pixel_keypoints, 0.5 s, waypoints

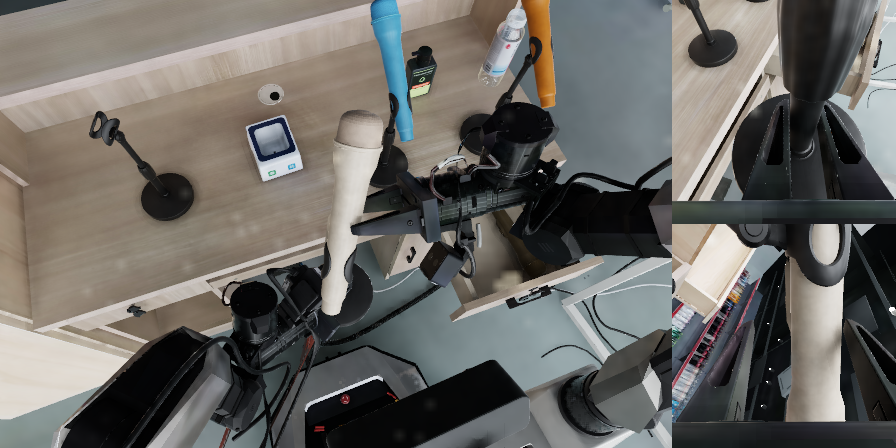R 24 -6 493, -97 22 -4, 12 36 -92, 57. L 9 92 688, 70 -43 57, 65 71 -27, 16. Camera 879, 0 -39 -92

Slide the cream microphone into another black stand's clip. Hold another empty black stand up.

R625451497516465499529506488 L447654507510600512502585506
